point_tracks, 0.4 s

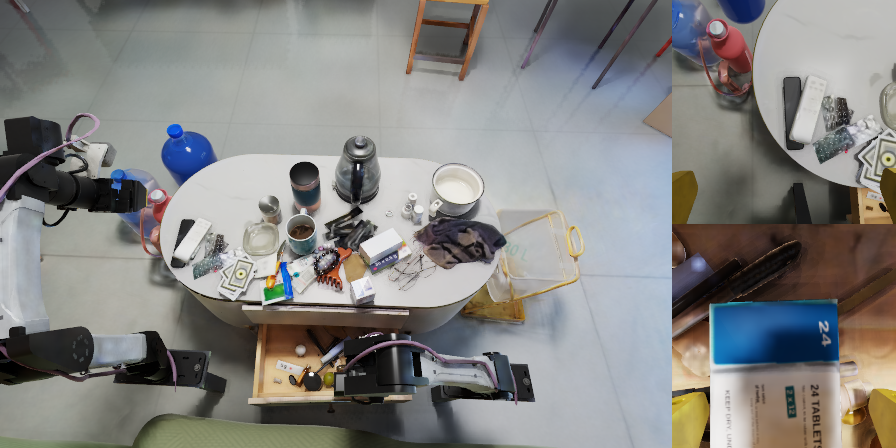R 98 415 1051, 3 9 100, 100 -4 -2, 82. L -450 -53 723, 3 3 100, 100 2 -3, 94. Camera 901, -1 -50 -87
0: (372.1, 378.1, 0.932)
1: (351.9, 364.5, 1.052)
2: (386.2, 363.5, 1.050)
10: (69.5, 190.5, 0.603)
11: (142.9, 198.4, 0.721)
12: (87.9, 197.6, 0.725)

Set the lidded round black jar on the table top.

0: (359.1, 374.2, 0.893)
1: (339.1, 367.4, 1.010)
2: (374.9, 366.4, 1.009)
10: (69.4, 190.5, 0.603)
11: (142.9, 198.3, 0.721)
12: (87.9, 197.6, 0.725)
